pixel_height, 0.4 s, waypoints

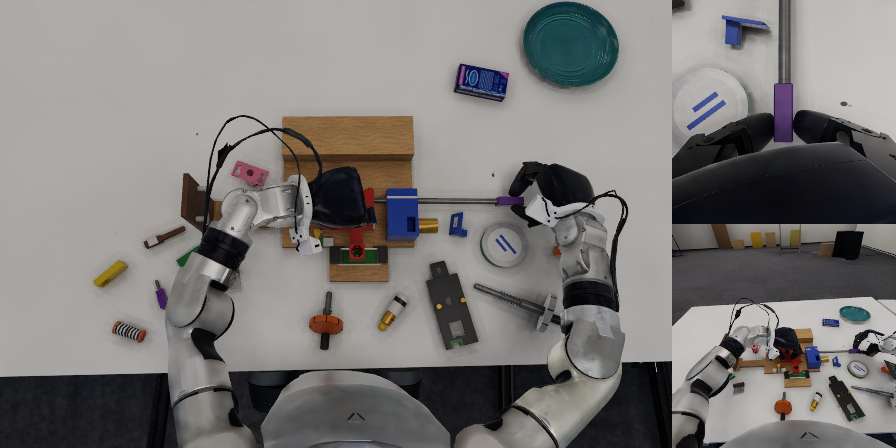R 304 794 218, -50 86 0, 0 0 100, 13, tips -19 70 118, -18 99 118, -53 46 56. L 4 764 176, -2 100 -3, 100 2 -3, 20, tips 7 70 122, 12 105 121, 51 52 62. Camera 832, 0 98 22, 100 0 0

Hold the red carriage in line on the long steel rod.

R516201039500500500487t500500500i500500500 L345221069500500500481i500500500
